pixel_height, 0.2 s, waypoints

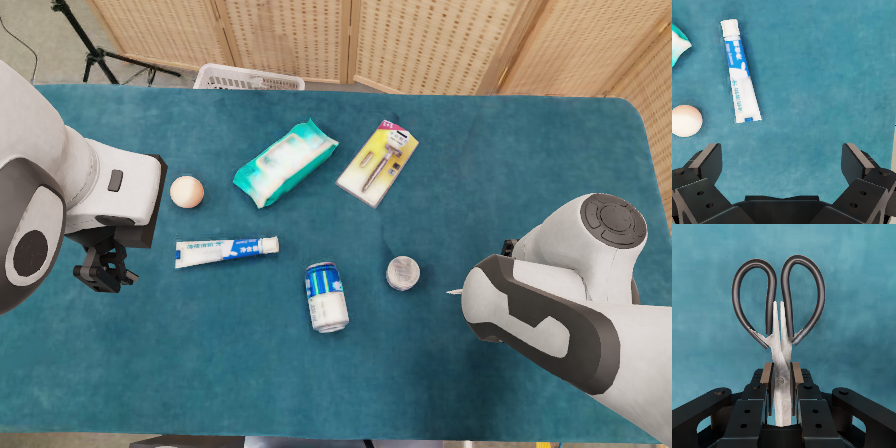R 300 771 177, 0 100 1, 3 1 -100, 12. L -248 554 184, 1 100 0, -6 0 -100, 85. Camera 854, 1 93 36, 100 -1 0

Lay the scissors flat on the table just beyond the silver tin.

R493278081500501500488
